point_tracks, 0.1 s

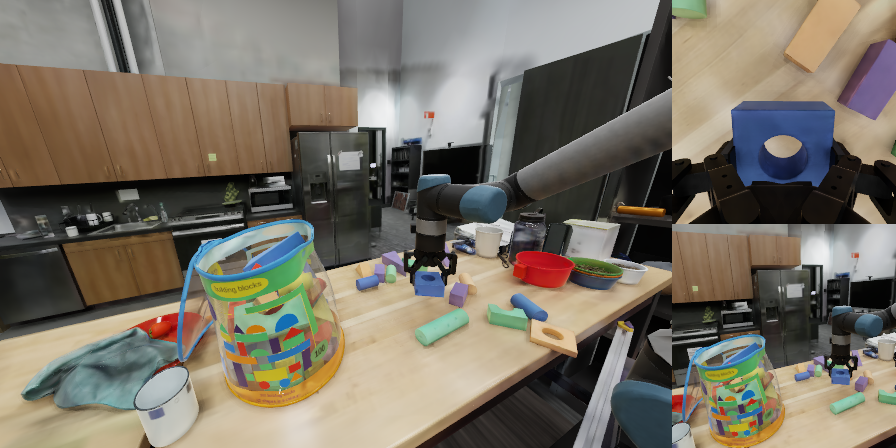R 266 168 621, 7 96 27, 97 0 -24, 69. Camera 431, -7 -96 -27
0: (429.9, 243.3, 0.588)
1: (411.5, 281.0, 0.631)
2: (444.5, 283.1, 0.610)

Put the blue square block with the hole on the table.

0: (400.7, 254.9, 0.603)
1: (391.8, 292.0, 0.639)
2: (409.0, 292.7, 0.629)
